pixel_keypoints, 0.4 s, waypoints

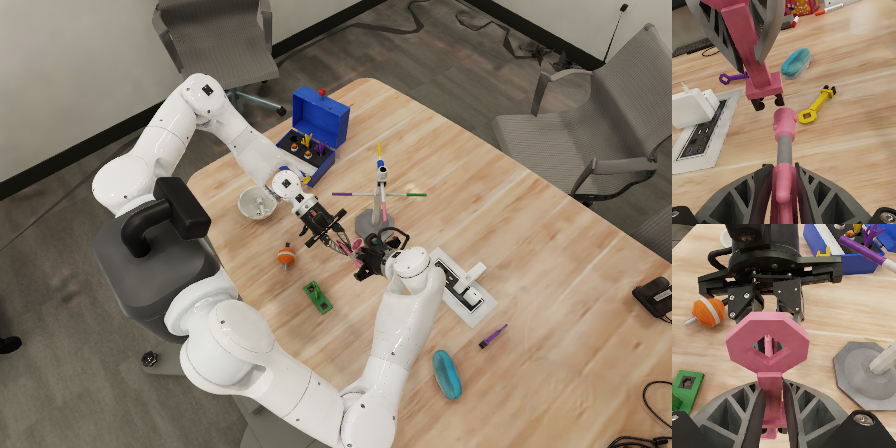R 65 78 1068, -46 -13 88, 72 -63 29, 12. L 31 77 1141, 67 74 5, -74 67 -7, 13. Camera 1146, 0 -51 -86

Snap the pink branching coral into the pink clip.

R550558500521548501526540498 L486501499511552494517543494
